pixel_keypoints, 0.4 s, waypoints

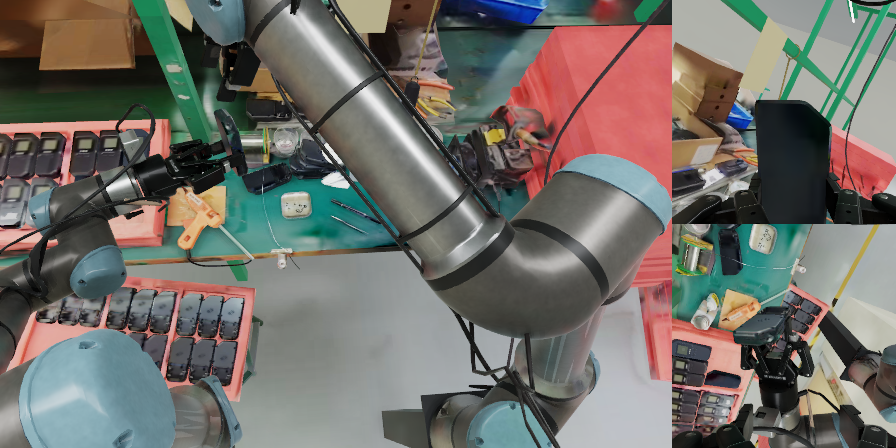R -169 -204 646, -43 63 65, 43 78 -46, 72. L -188 -129 822, 86 -38 35, 51 55 -66, 53. Camera 1035, 5 -38 -92

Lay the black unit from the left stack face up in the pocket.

R406167500372256501393320498 L315430574377434641367428605
